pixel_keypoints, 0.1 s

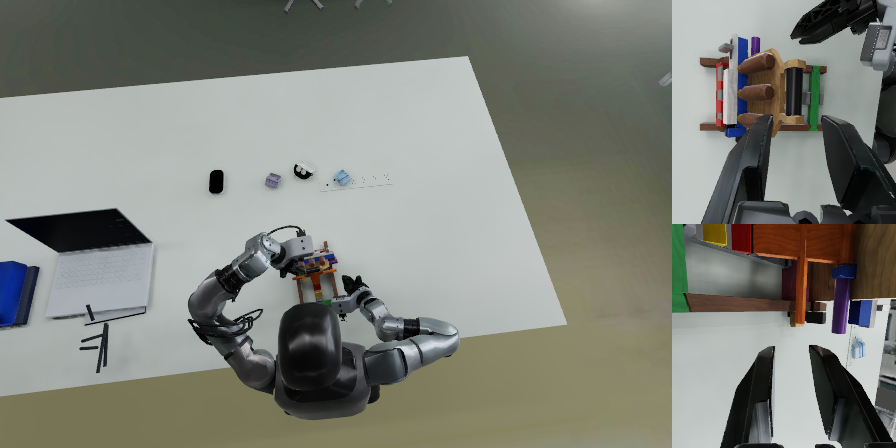R 29 176 1012, -47 -34 82, -15 -88 -45, 21. L -91 115 886, 50 37 79, 20 83 -51, 32. Camera 1083, 0 -38 -93

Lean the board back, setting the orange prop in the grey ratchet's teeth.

R530615500510594502508575498 L428542485460577484456547490
